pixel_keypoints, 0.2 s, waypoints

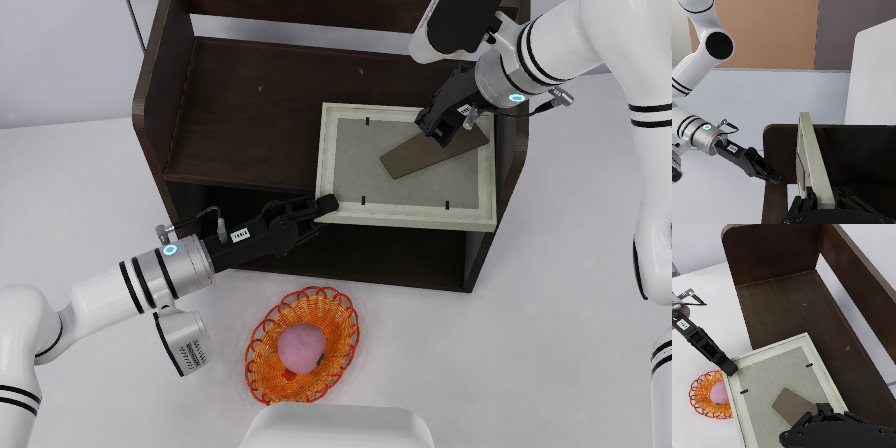R 94 -110 884, -39 16 91, 42 -84 33, 0. L -10 -16 897, 91 -37 18, 0 44 90, 20. Camera 1094, 0 -43 -90

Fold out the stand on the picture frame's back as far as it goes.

R654297497578387485600322504 L381551495486495485485483504
